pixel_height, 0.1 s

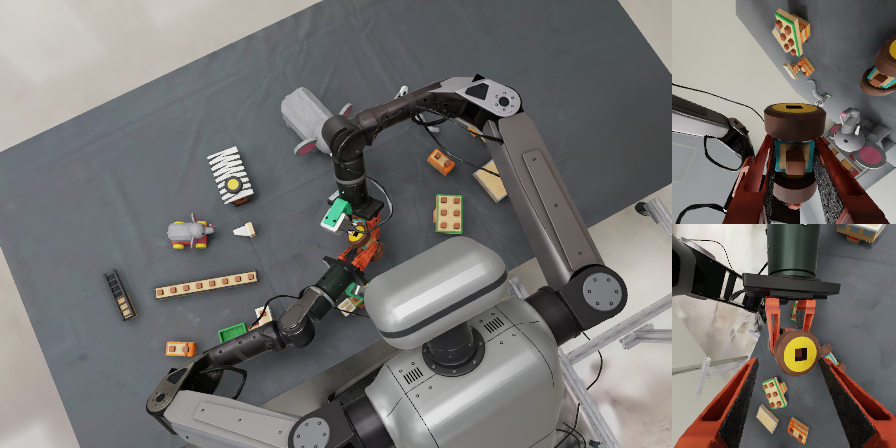R 52 1048 213, 17 80 -57, -75 48 45, 65. L 61 1092 185, 62 20 76, -62 71 32, 31. Camera 1281, 0 98 21, 100 0 0

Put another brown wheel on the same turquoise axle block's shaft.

R361222248502499501501 L363245184492498494488
